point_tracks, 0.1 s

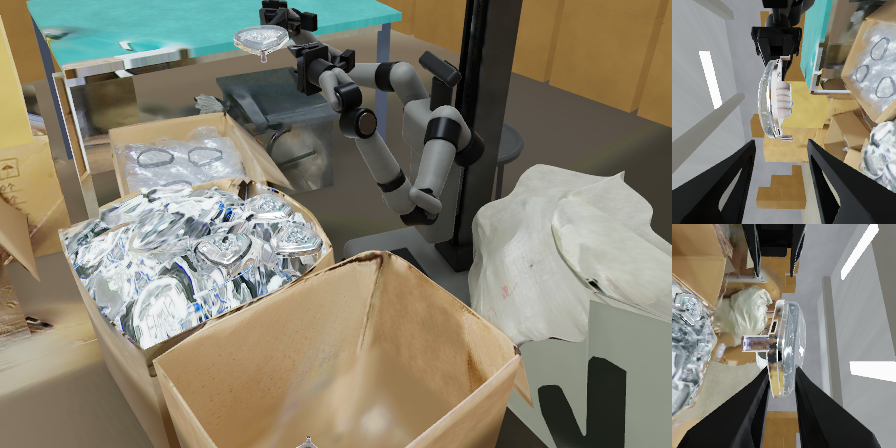R -171 -476 1615, -17 56 -81, 0 -82 -57, 24. L -98 -377 1498, -63 -45 63, 1 81 59, 53. Camera 1514, 0 -83 -56
0: (278.8, 16.5, 1.712)
1: (267.4, 39.9, 1.627)
2: (266.3, 22.3, 1.602)
10: (325.8, 75.5, 1.423)
11: (293.9, 74.3, 1.519)
12: (292.3, 44.0, 1.477)

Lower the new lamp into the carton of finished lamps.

0: (278.7, 16.6, 1.712)
1: (267.1, 35.3, 1.621)
2: (266.6, 27.2, 1.609)
10: (319.2, 66.1, 1.432)
11: (287.9, 66.3, 1.529)
12: (286.5, 35.3, 1.487)
